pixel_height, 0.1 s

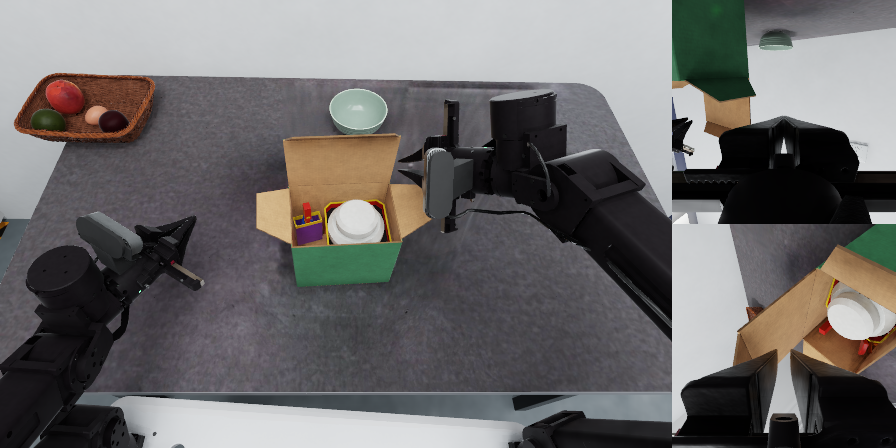R 114 450 380, -62 57 53, 5 71 -70, 12. L -207 519 319, 50 17 85, -86 -1 51, 0. Camera 717, 2 85 53, 100 -3 0

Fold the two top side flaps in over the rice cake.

R429172245482527546488 L190223198500500500500
